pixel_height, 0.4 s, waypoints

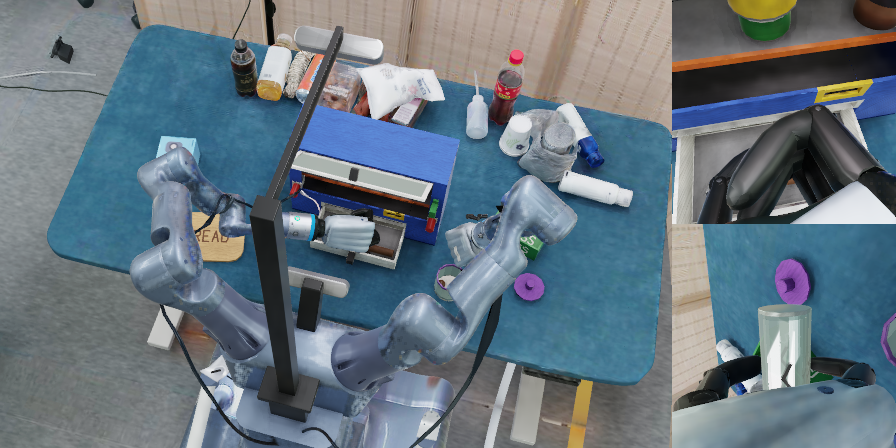R 334 1661 867, 70 70 17, -71 71 2, 40, tips -3 92 122, -15 126 147, -20 78 90, -37 80 83, -54 81 72. L 62 1706 961, 30 74 60, 89 0 -45, 21, tips -1 97 118, 19 115 148, 19 79 82, 36 83 73, 54 83 67. Camera 1787, 0 87 49, 100 0 0

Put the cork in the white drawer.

R512236126551525502482t500500500i500500500l500500500 L364225081500500500508t500500500i500500500r500500500l500500500
